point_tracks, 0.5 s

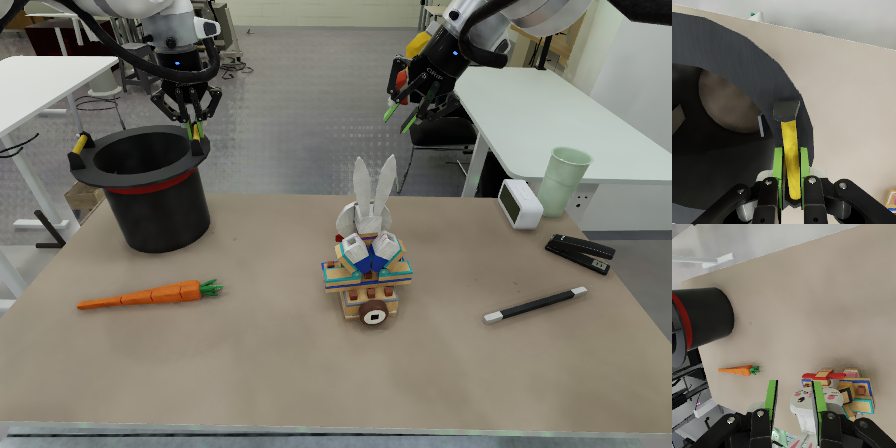R 111 -187 669, -51 62 60, 85 49 20, 30. L -290 -191 771, -1 78 62, 96 -16 22, 12. Camera 562, 1 -78 -62
0: (442.8, 61.0, 0.598)
1: (386.3, 112.2, 0.664)
2: (408.7, 127.4, 0.674)
10: (181.7, 71.7, 0.697)
11: (204.0, 131.0, 0.775)
12: (187.9, 132.7, 0.768)

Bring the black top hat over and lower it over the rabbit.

0: (442.8, 61.0, 0.598)
1: (386.4, 112.2, 0.665)
2: (408.8, 127.4, 0.674)
10: (177.2, 69.1, 0.692)
11: (198.3, 129.1, 0.769)
12: (188.2, 130.3, 0.765)
